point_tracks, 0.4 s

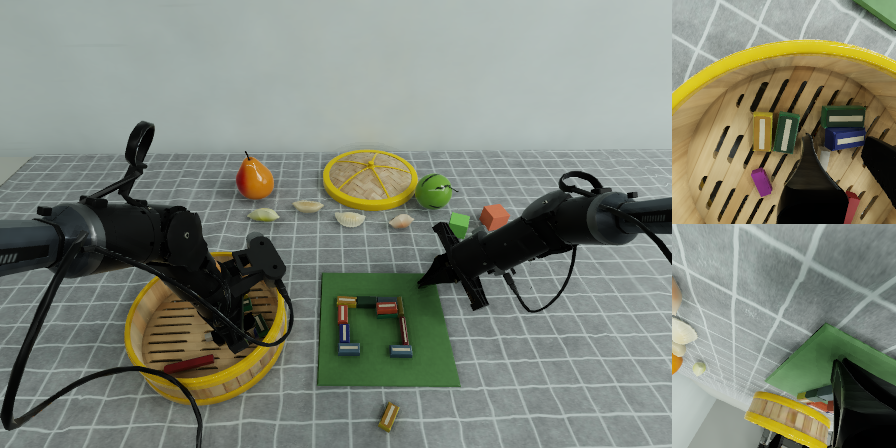R 151 99 611, -61 52 61, 31 85 -42, 0. L -139 148 529, 14 65 75, 49 61 -62, 45. Camera 507, 0 -73 -68
0: (486.9, 249.2, 0.538)
1: (423.4, 277.6, 0.615)
2: (428.3, 288.6, 0.606)
10: (207.1, 281.8, 0.440)
11: (248.2, 343.4, 0.509)
12: (233.6, 308.3, 0.550)

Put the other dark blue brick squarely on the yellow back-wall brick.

0: (486.8, 250.0, 0.539)
1: (423.7, 278.8, 0.615)
2: (428.7, 289.7, 0.607)
10: (207.9, 283.2, 0.438)
11: (248.9, 346.2, 0.505)
12: (234.1, 310.7, 0.547)
